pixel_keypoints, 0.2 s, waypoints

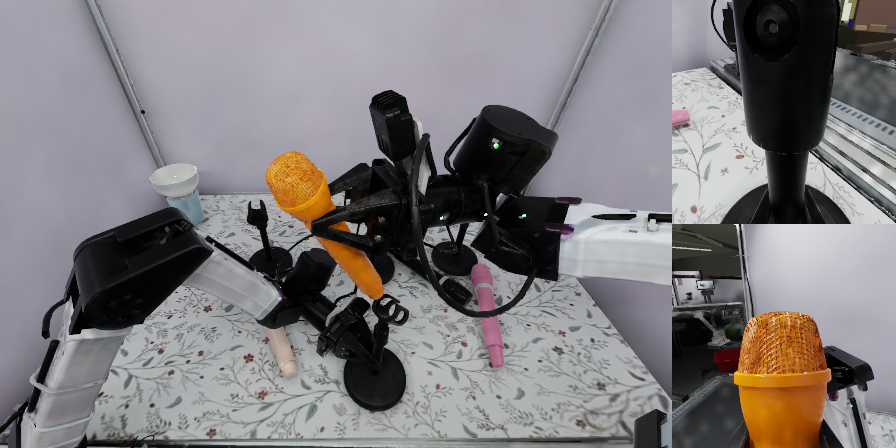R -16 -9 293, -94 12 -32, -32 -59 74, 35. L 67 228 518, 77 50 -40, -63 49 -60, 16. Camera 579, -1 -77 -64

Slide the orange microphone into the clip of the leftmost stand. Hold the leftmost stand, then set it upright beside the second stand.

R593469490492494523486476433 L488636498534710496542697476
